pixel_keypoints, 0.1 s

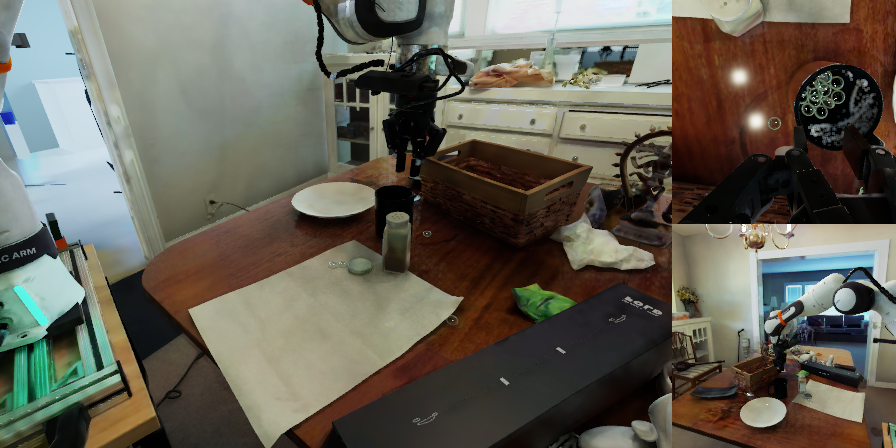R 143 -110 701, -2 91 42, -62 -34 70, 34. Camera 382, -6 -89 -46

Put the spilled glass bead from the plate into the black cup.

R602321494598420495582410495
